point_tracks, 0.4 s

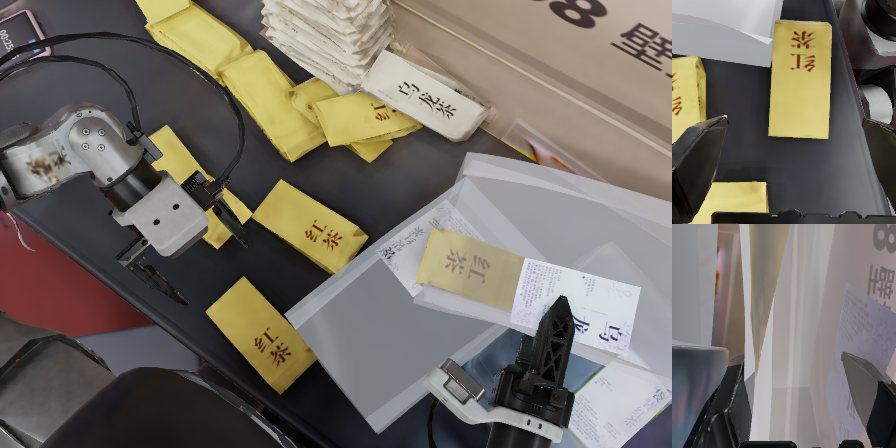R 191 80 565, 33 -90 27, -5 -31 -95, 50. L -124 43 631, 52 69 51, -70 68 -21, 77. Camera 697, 0 -28 -96
0: (517.4, 450.4, 0.532)
1: (541.6, 321.3, 0.599)
2: (563.0, 307.6, 0.532)
10: (127.5, 179.5, 0.569)
11: (173.7, 301.9, 0.621)
12: (246.1, 233.6, 0.641)

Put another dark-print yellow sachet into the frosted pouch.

0: (517.4, 450.4, 0.532)
1: (547.4, 317.6, 0.579)
2: (556.1, 312.0, 0.552)
10: (120.2, 179.1, 0.572)
11: (161.8, 301.1, 0.626)
12: (237.3, 234.8, 0.646)
